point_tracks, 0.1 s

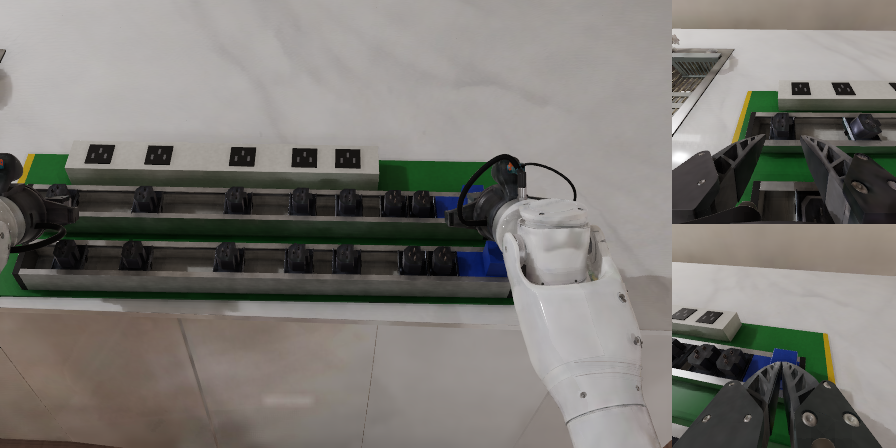R 208 -42 1038, -15 -27 95, 99 -12 12, 0. L -420 -27 1017, 0 -19 98, 100 2 1, 41. Camera 884, 2 -61 -79
0: (507.3, 216.4, 0.924)
1: (469.9, 196.5, 1.037)
2: (482.9, 194.8, 1.039)
10: (8.5, 220.3, 0.899)
11: (67.2, 205.7, 1.017)
12: (25.2, 204.8, 1.016)

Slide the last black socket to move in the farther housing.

0: (505.7, 228.4, 0.934)
1: (468.9, 211.5, 1.048)
2: (481.8, 209.9, 1.051)
10: (8.6, 220.1, 0.900)
11: (66.9, 205.6, 1.018)
12: (25.6, 204.7, 1.017)
